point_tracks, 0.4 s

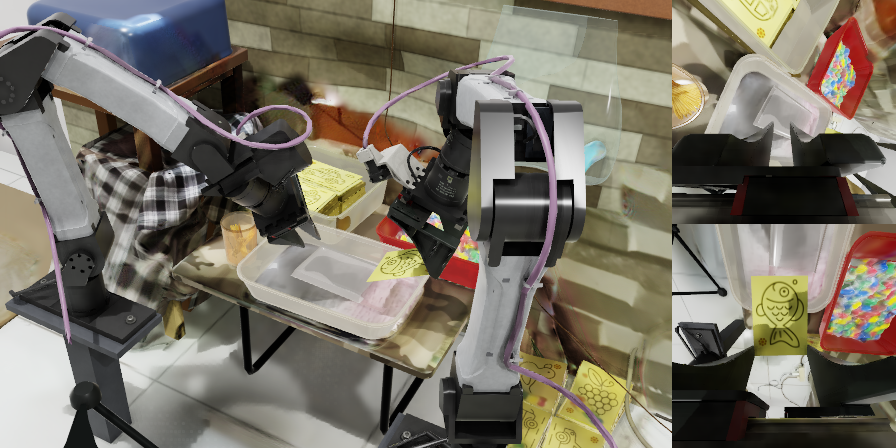R 148 40 1010, -30 72 63, 42 -50 76, 82. L -46 17 1125, 42 25 87, 86 -43 -29, 26. Camera 721, 1 -83 -55
0: (477.2, 188.2, 0.934)
1: (429.7, 272.1, 0.971)
2: (452.0, 233.7, 1.049)
10: (267.3, 214.5, 1.021)
11: (318.7, 228.5, 1.119)
12: (294.0, 240.9, 1.132)

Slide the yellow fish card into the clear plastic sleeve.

0: (477.9, 192.8, 0.929)
1: (436.6, 269.8, 0.980)
2: (449.4, 246.8, 1.027)
10: (267.6, 220.0, 1.026)
11: (316.9, 232.3, 1.126)
12: (291.8, 244.6, 1.139)
